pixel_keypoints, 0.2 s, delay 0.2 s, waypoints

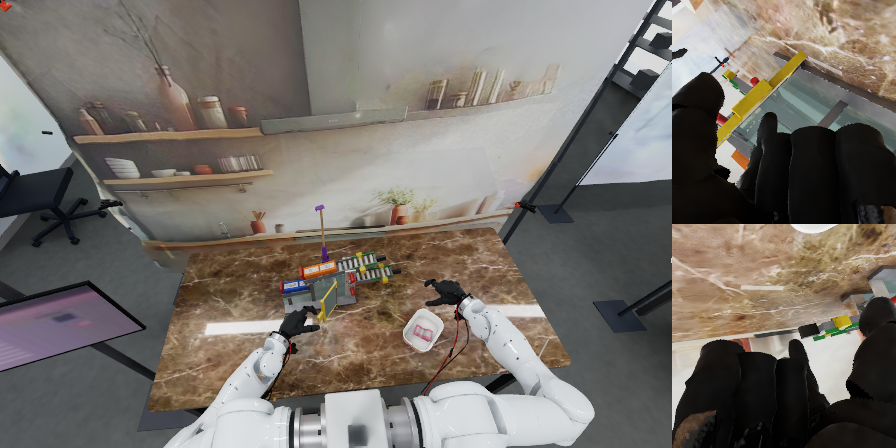R 377 286 1192, -80 32 51, -12 75 -65, 62, tips -15 -100 214, -1 -186 202, -24 -127 100, -12 -129 91, 9 -120 82. L -81 376 1155, 95 8 31, -20 -62 76, 47, tips -36 114 206, -21 168 200, -28 125 101, -16 122 93, 2 118 86. Camera 1237, -2 -66 -75

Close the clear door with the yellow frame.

R624597500593591503595623497t500500500i500500500l500500500 L448646500478636496480654504m500500500
